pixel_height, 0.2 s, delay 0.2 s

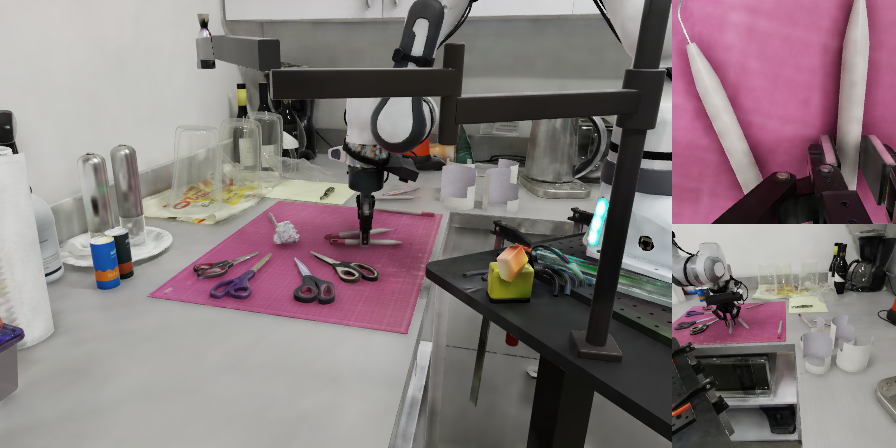R 61 397 1047, -1 100 0, -3 0 -100, 20. Camera 413, 0 33 95, 100 0 0

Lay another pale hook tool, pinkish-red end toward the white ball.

R368221053500502499509
